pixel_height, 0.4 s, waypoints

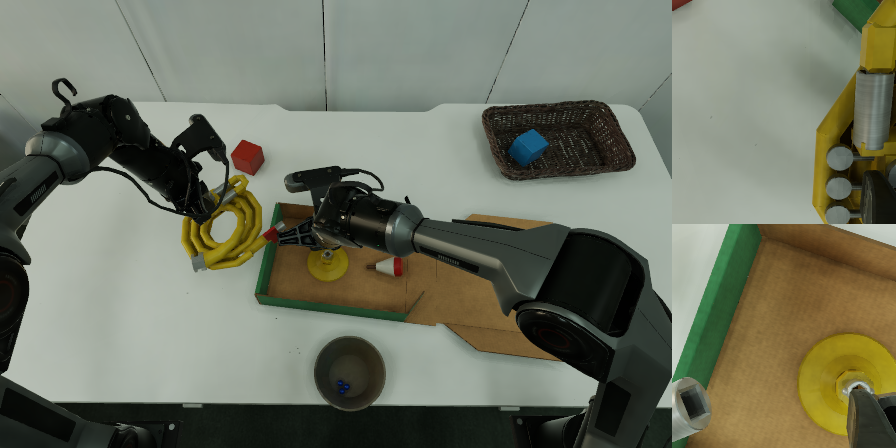R -19 627 328, -12 92 36, 97 3 24, 19. L -221 576 363, 23 97 12, 60 -4 -80, 14. Camera 750, 0 87 49, 100 0 0

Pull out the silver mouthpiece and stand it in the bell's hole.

R328237111501500496489 L204201174501500500486
